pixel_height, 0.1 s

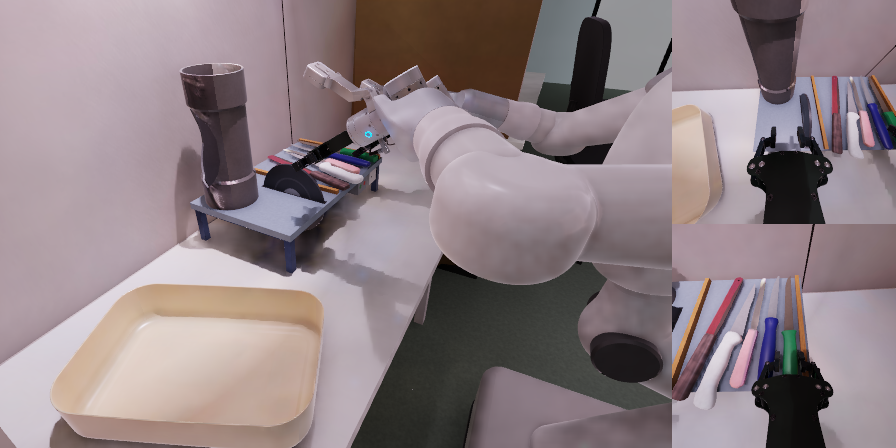R 70 413 1031, -65 66 38, 51 0 86, 34. L -60 315 732, -71 58 40, 49 1 87, 37. Camera 541, 0 54 84, 100 0 0

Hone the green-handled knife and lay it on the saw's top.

R361151127500500500508 L306161226500500500501
